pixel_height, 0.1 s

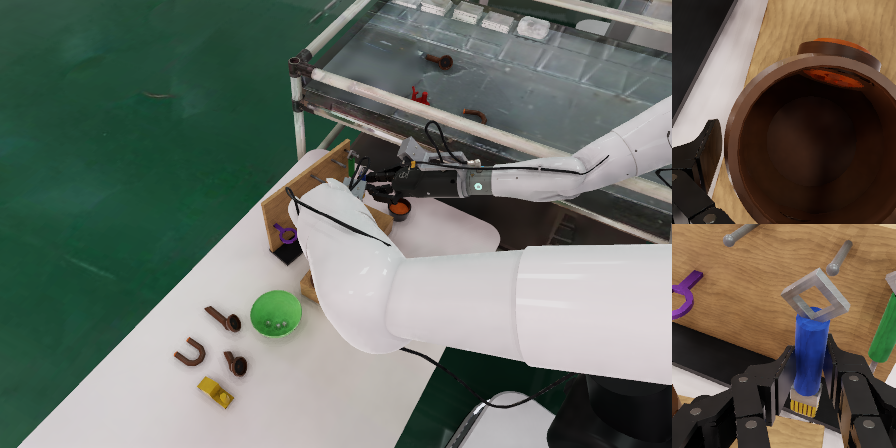R 64 772 713, -86 38 33, 34 -5 94, 16. L 33 848 603, 12 87 48, 97 1 -25, 96. Camera 928, 0 79 61, 100 0 0

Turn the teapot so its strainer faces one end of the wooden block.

R359184149496502500485 L350240080500500500501
